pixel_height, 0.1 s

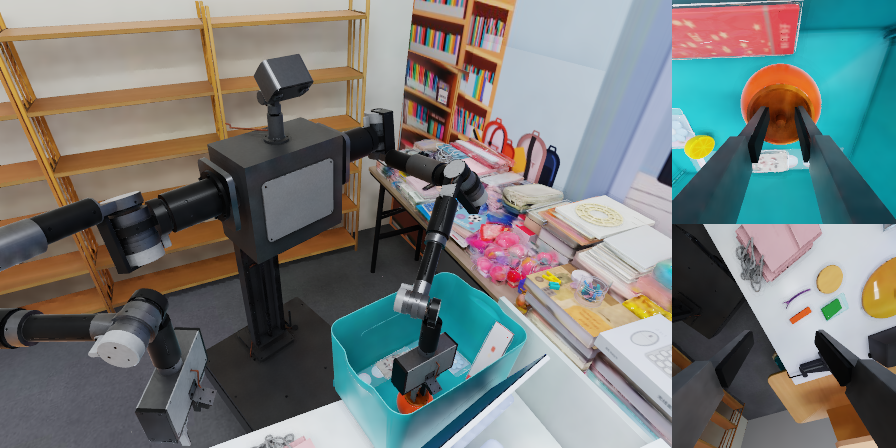R -257 696 393, 0 100 0, -4 0 -100, 54. L 204 913 589, 0 100 -1, -86 0 -51, 22. Base. Camera 997, 0 56 83, 100 0 0

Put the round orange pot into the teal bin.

R191422301500500500499 L419390096501500500501 B500500500
